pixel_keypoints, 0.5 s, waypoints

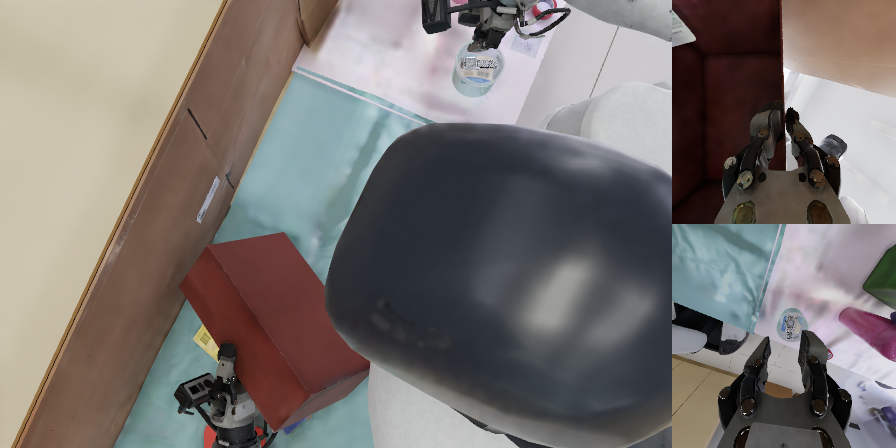R 223 -306 1162, -23 23 95, -1 -97 23, 40. L -157 188 1076, -3 -99 -14, -61 12 -78, 3. Camera 1287, 0 -20 -98

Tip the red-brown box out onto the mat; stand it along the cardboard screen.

R669163500637248500635194501 L400803490386696485396690481
